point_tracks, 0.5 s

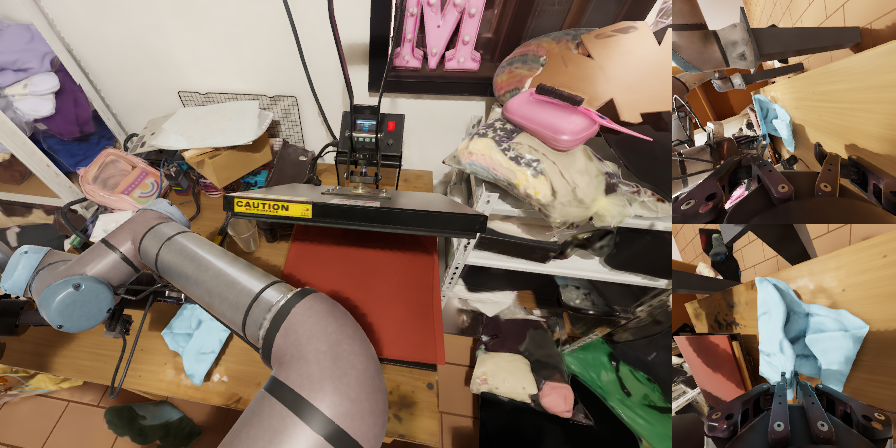R -305 170 720, 54 33 77, -83 8 55, 13. L -549 212 717, 93 12 34, -36 29 89, 74. Camera 752, -5 -62 -78
0: (147.1, 290.9, 0.627)
1: (204.9, 300.2, 0.711)
2: (196.0, 299.5, 0.729)
10: (22.7, 317.7, 0.676)
11: (96.9, 319.3, 0.759)
12: (83.5, 318.2, 0.676)

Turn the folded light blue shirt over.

0: (134.9, 295.4, 0.591)
1: (189.1, 295.5, 0.698)
2: (182.0, 294.7, 0.705)
10: (31.2, 310.2, 0.691)
11: (102.9, 313.9, 0.772)
12: (89.9, 312.5, 0.688)
